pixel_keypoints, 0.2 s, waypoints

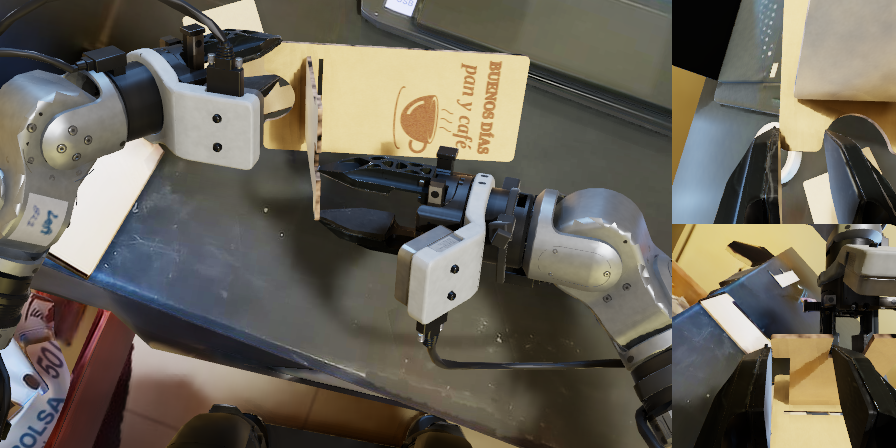R -1 -19 708, -96 -18 22, 3 -83 -55, 32. L -50 -116 751, 75 -32 58, -4 85 52, 23. Camera 881, 0 -15 -99

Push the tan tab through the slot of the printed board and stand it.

R673508499496480485496442509 L285320501428274494428236510
